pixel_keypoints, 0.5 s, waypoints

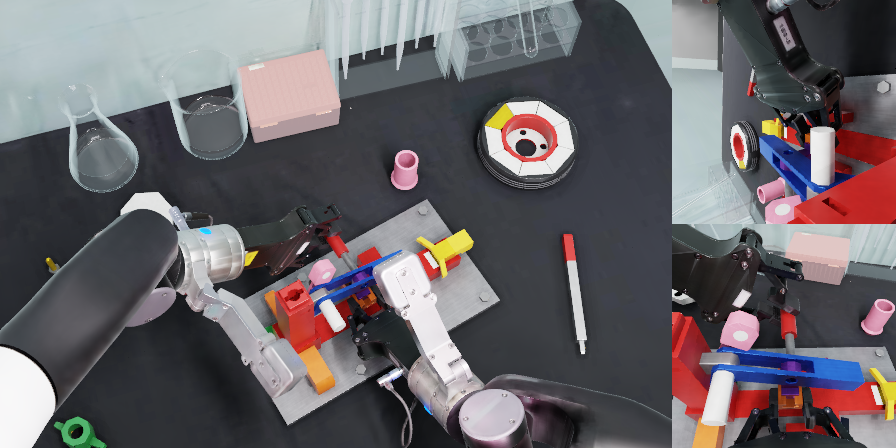R 36 88 1092, -44 -44 79, 86 -47 22, 22. L -13 12 1088, 71 -12 70, -49 63 61, 13. Camera 1089, 0 -44 -90

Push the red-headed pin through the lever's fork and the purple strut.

R587707500524625502540612498 L409547498488535494498518501
